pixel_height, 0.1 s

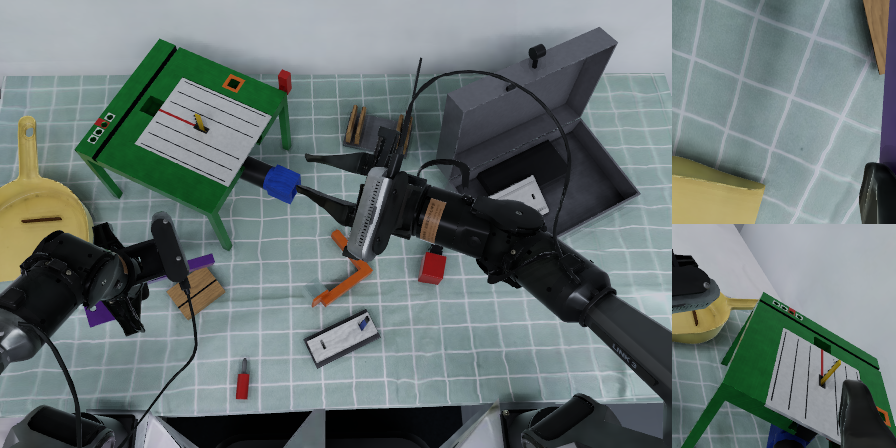R -10 541 275, -90 18 39, 26 -50 82, 30. L -259 734 203, -8 98 21, 35 22 -91, 14. Camera 847, 3 93 37, 100 -3 0

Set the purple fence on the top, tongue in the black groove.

R313203286523490490501 L143269150515529515486
